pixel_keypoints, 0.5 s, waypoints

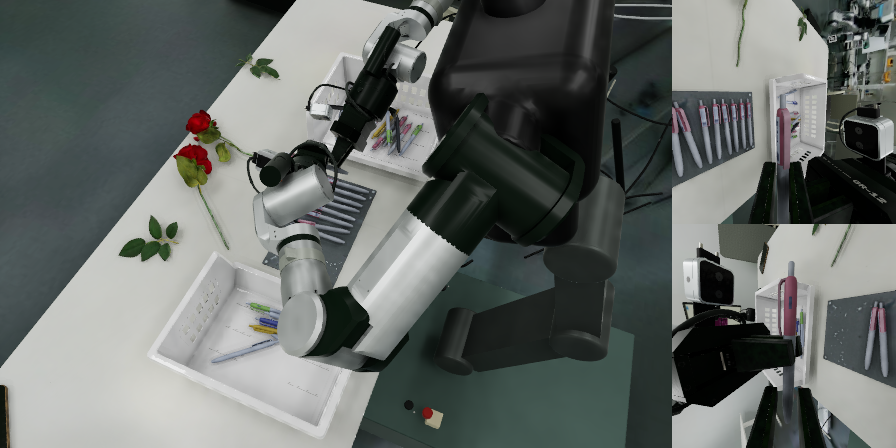R 2 -130 1003, -48 87 5, 20 6 98, 16. L -43 -125 1006, 11 -36 93, 23 -90 -37, 10. Camera 1007, 0 -55 -84

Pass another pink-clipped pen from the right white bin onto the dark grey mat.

R521323588493390630502394614 L470434500481404502479418498
